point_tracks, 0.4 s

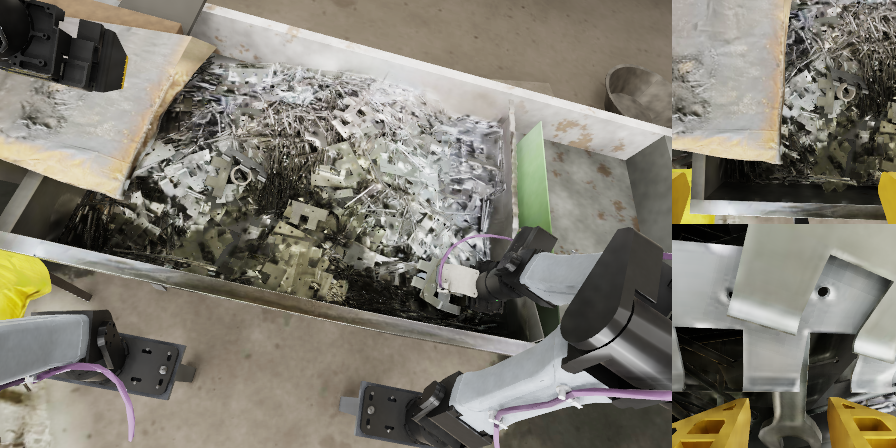R 294 142 791, -1 26 97, 18 -95 26, 36. L -295 -178 398, -8 -10 99, 97 21 10, 93. Camera 752, 17 -40 -90
0: (497.8, 284.7, 0.675)
1: (472.4, 303.4, 0.784)
2: (474.7, 277.5, 0.799)
10: (-42.9, 3.9, 0.279)
11: (115.7, 72.1, 0.404)
12: (6.0, 45.3, 0.393)

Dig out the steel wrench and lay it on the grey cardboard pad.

0: (496.5, 285.8, 0.686)
1: (471.2, 303.1, 0.796)
2: (473.7, 278.0, 0.809)
10: (-43.0, 3.9, 0.279)
11: (115.7, 72.1, 0.404)
12: (5.9, 45.3, 0.393)
